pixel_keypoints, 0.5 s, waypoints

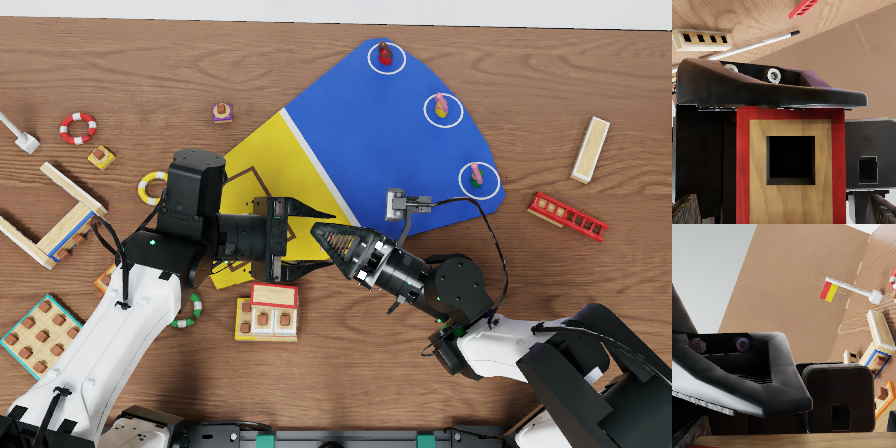R -16 9 741, -87 -48 6, 7 -1 100, 63. L -14 20 733, 92 3 39, 4 -100 -1, 56. Camera 893, 3 -36 -93

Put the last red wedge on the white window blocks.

R570575494487504501492502487 L398520505488480510488563508
